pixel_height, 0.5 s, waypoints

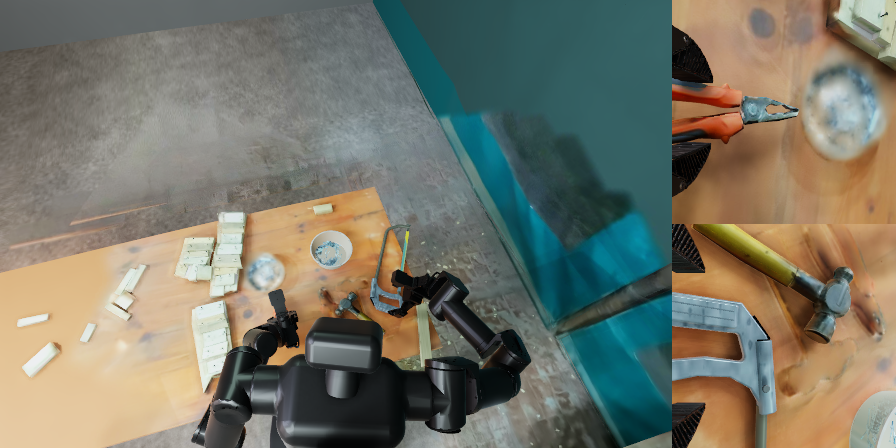R 248 1426 539, -48 87 11, 23 0 97, 105. L -170 1411 460, -19 87 46, 93 1 36, 54. Camera 1473, 2 85 53, 100 -2 0

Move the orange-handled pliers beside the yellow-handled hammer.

R391300047500500500499 L304300083501479499459
